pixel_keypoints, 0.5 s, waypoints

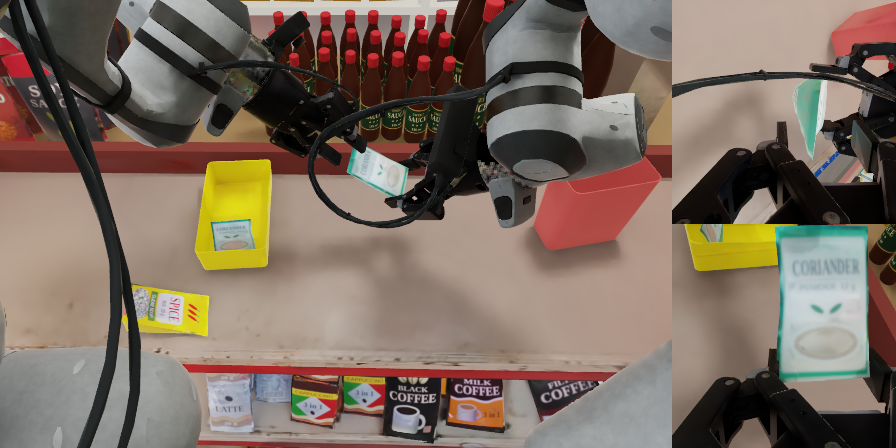R 94 -61 793, -67 12 73, 29 -86 41, 62. L 17 -106 746, 72 46 51, 66 -25 -71, 51. Camera 716, -2 -63 -78

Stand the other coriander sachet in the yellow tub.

R622412494554454505560421485 L457330514534389516504411511
